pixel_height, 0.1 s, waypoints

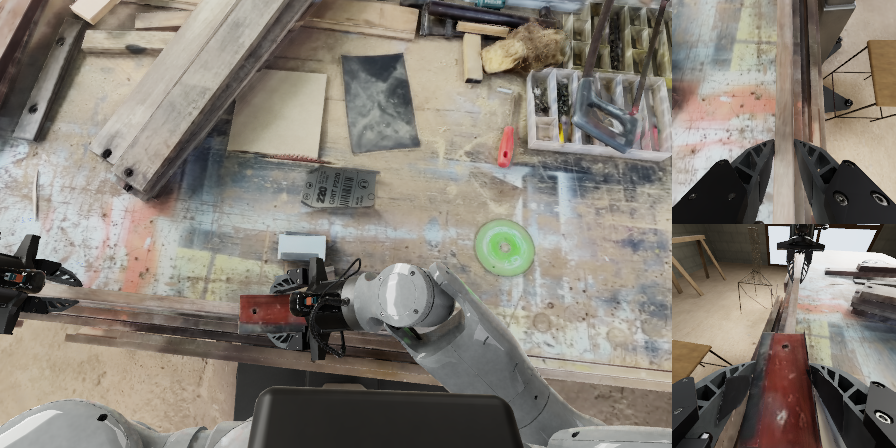R -94 734 73, -80 60 -2, -2 0 100, 63. L -444 760 108, 37 93 -4, -10 0 -99, 21. Camera 824, 0 96 29, 100 0 0

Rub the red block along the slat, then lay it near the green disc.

R272312090500500499483 L072293064500500500485
